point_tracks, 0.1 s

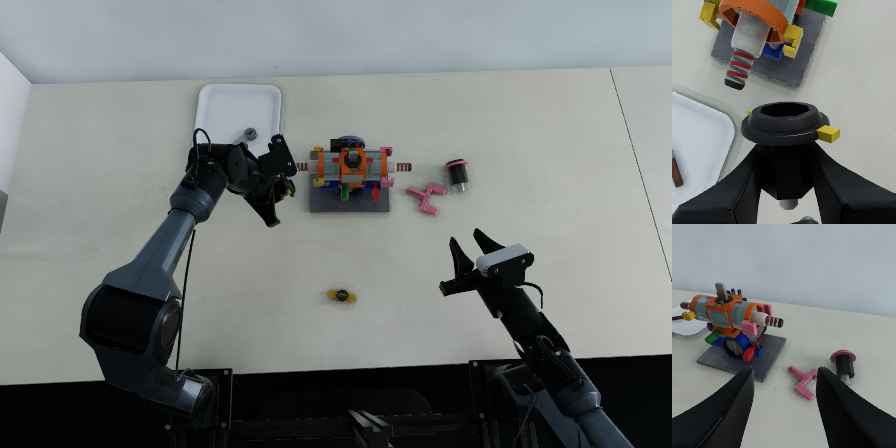R 228 29 818, -33 -75 57, 94 -30 16, 42. L -120 -65 906, 29 10 95, 40 89 -22, 36. Camera 993, 1 -34 -94
0: (503.2, 298.7, 0.750)
1: (450.5, 246.1, 0.813)
2: (482.3, 235.4, 0.823)
10: (244.1, 178.7, 0.792)
11: (279.3, 203.2, 0.900)
12: (268.6, 178.0, 0.912)

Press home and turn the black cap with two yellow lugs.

0: (496.7, 301.6, 0.760)
1: (439.4, 253.0, 0.816)
2: (469.8, 237.9, 0.827)
10: (243.2, 161.7, 0.817)
11: (265.4, 175.6, 0.935)
12: (264.2, 165.7, 0.936)
